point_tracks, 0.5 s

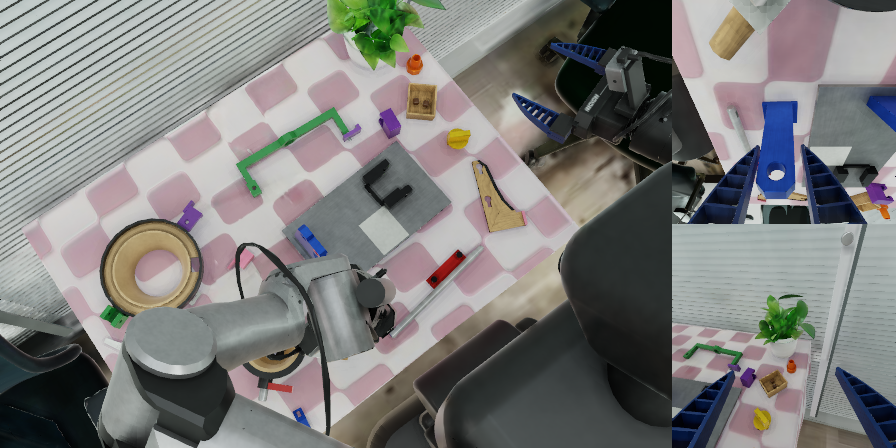R 307 -224 963, -77 -50 40, 61 -76 22, 102. L 57 120 1039, 20 8 98, -65 -73 20, 40. Camera 1120, 0 -25 -97
0: (614.7, 109.3, 0.915)
1: (517.5, 104.1, 0.949)
2: (561.3, 46.9, 0.977)
10: (358.3, 300.2, 0.922)
11: (358.5, 283.6, 1.045)
12: (383.2, 311.6, 1.033)

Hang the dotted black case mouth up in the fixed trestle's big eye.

10: (353.5, 301.9, 0.881)
11: (354.3, 284.4, 1.004)
12: (380.0, 313.6, 0.992)
